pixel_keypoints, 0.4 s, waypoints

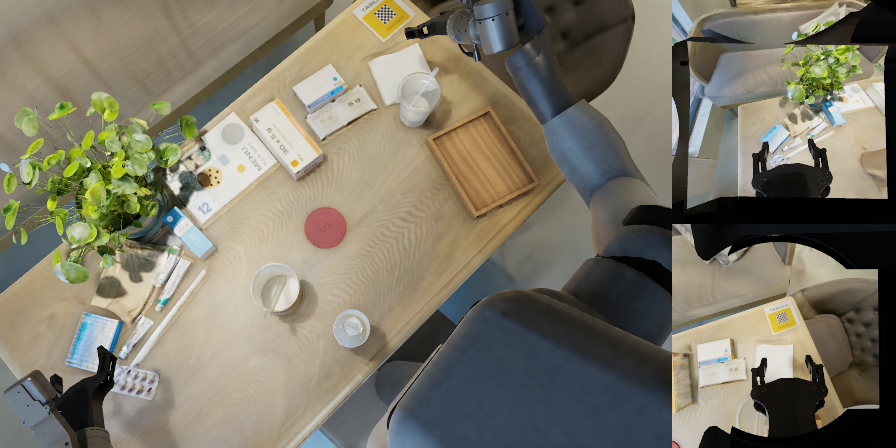R 182 -400 1037, -27 -35 90, 90 -43 10, 72. L -397 221 804, -43 -52 74, 84 -53 12, 72. Camera 1066, 0 -24 -97

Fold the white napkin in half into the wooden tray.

R614214539576234543605216540
